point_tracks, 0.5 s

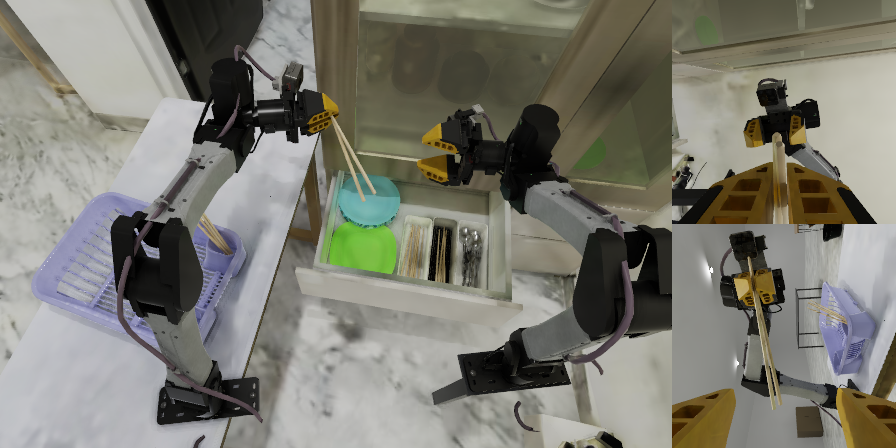R 167 -133 728, -99 -7 7, 3 51 86, 62. L -8 -207 724, 99 -11 11, 6 -37 -93, 5. Camera 860, -2 -47 -88
0: (492.8, 156.1, 0.719)
1: (430.3, 136.8, 0.692)
2: (422.7, 166.4, 0.763)
10: (265.8, 116.2, 0.711)
11: (331.9, 106.9, 0.712)
12: (331.2, 115.6, 0.736)

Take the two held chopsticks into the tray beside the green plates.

0: (490.2, 151.2, 0.714)
1: (427.3, 131.5, 0.687)
2: (419.8, 161.3, 0.759)
10: (297.7, 125.3, 0.749)
11: (360.9, 120.0, 0.743)
12: (360.3, 127.4, 0.761)
